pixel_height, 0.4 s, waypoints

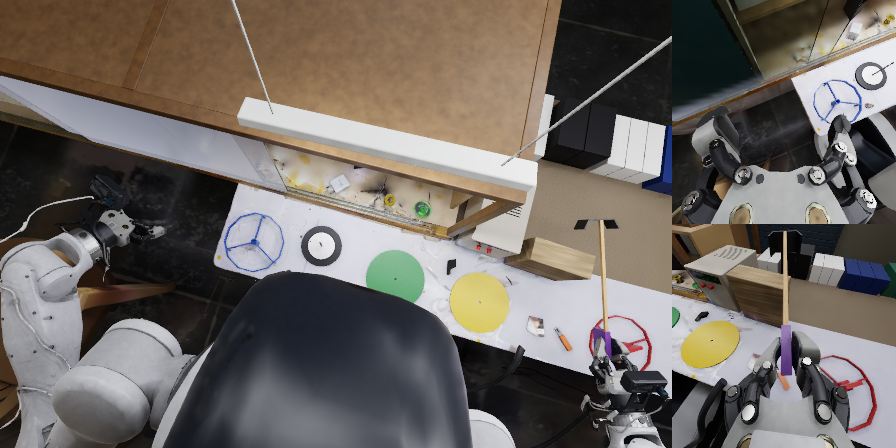R 620 882 -116, 0 26 96, 100 -6 2, 13. L -414 813 185, 48 60 64, 79 2 -61, 120. Camera 1027, 0 98 18, 100 0 0

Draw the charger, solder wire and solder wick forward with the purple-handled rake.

R608330104495520506487
